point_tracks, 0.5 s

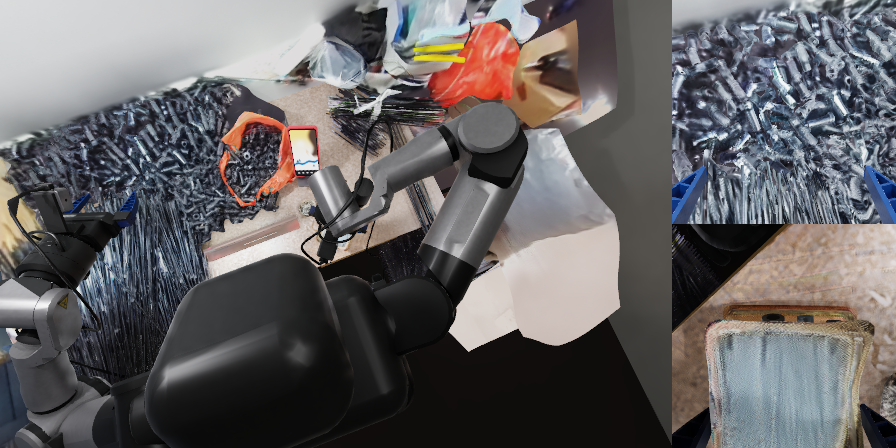R 7 -1 814, 1 16 99, -95 -31 6, 90. L -516 -58 663, -5 -71 71, 100 -6 1, 102. Camera 875, -1 -16 -99
0: (338.7, 215.6, 0.695)
1: (357.2, 229.8, 0.811)
2: (320.1, 217.5, 0.817)
10: (80.4, 237.4, 0.578)
11: (137.2, 197.0, 0.664)
12: (83.8, 200.3, 0.663)

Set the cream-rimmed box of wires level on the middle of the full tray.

0: (338.6, 216.0, 0.701)
1: (353.6, 228.5, 0.818)
2: (323.4, 218.7, 0.822)
10: (80.4, 237.4, 0.578)
11: (137.3, 197.0, 0.664)
12: (83.7, 200.3, 0.663)
